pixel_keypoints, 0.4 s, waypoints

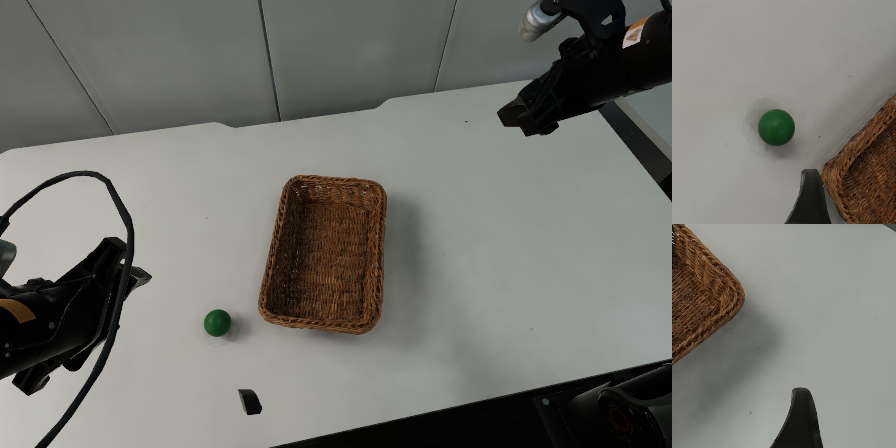R 229 -148 467, -27 -2 96, 77 -60 21, 61. L -240 84 439, 10 -1 99, 58 -81 -7, 61. Camera 663, 0 -54 -84

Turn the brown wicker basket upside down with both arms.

R624252779561350702580297711 L310591682386558640363640612
